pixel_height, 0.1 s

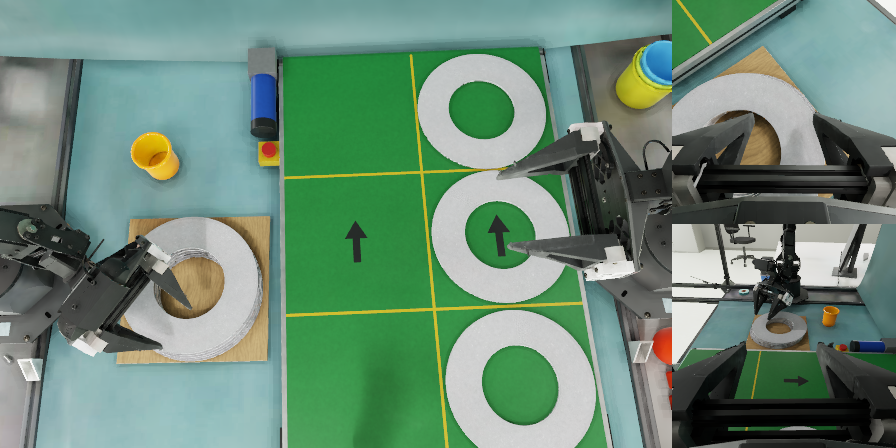R 173 496 159, -99 12 -6, -6 -2 100, 67. L -234 702 68, 60 70 -39, -58 4 -81, 58. Camera 769, -1 96 28, 100 1 0

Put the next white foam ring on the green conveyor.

R514210273500500500500 L156323055499501504501
